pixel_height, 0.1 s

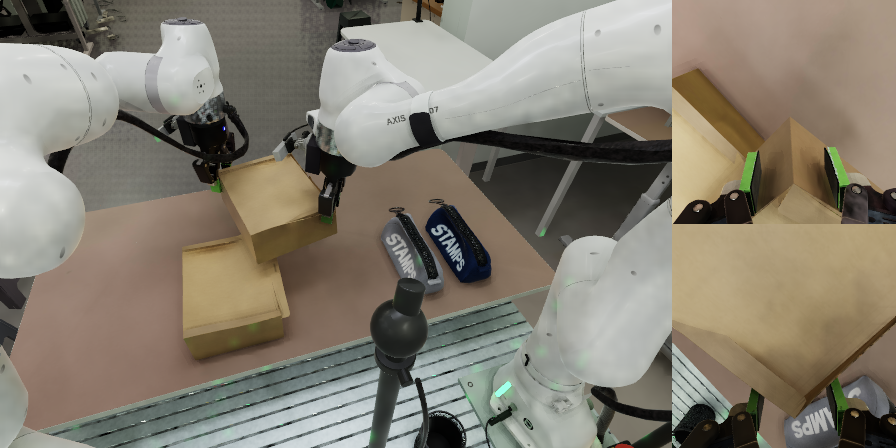R -13 550 615, -11 99 2, 26 1 96, 50. L -268 557 726, 0 100 0, 27 0 96, 51. Camera 741, 0 69 72, 100 0 0

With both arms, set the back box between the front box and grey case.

R349220191501509501499 L245187182500508500499
